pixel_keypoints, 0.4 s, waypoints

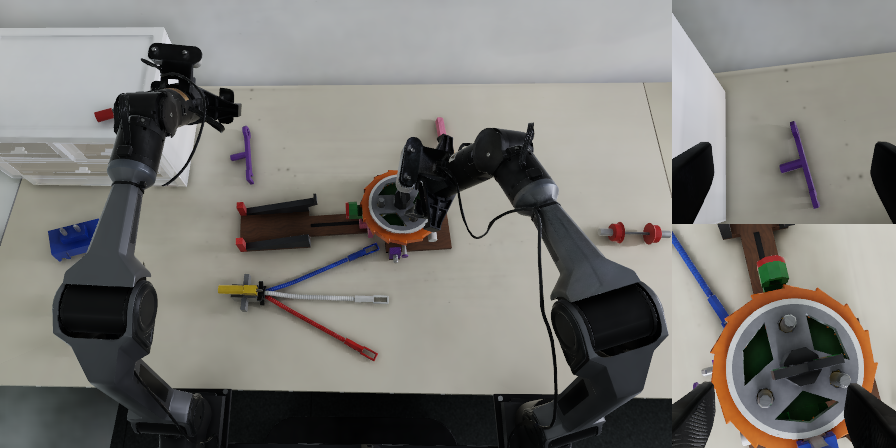R 139 -53 881, -39 21 90, 20 -93 31, 69. L -227 -216 866, 8 -33 94, 99 13 -4, 83. Camera 989, -4 -37 -93

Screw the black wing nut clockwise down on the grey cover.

R619414542576484532580413534 L305334500357315504295324496
